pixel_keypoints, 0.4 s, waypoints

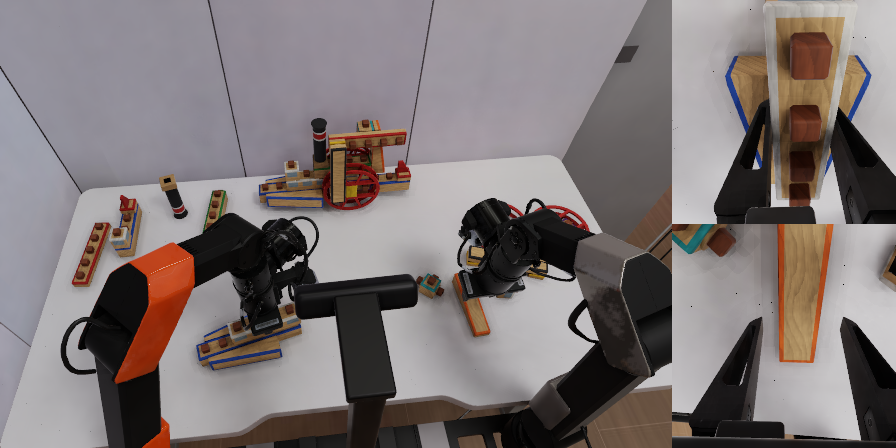R 269 136 877, -4 48 87, 98 -13 12, 47. L -127 179 841, 1 61 79, 34 74 -58, 31. Camera 830, 0 -62 -78

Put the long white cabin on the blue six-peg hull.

R664569501624611500658603500 L421599504431655515429641493
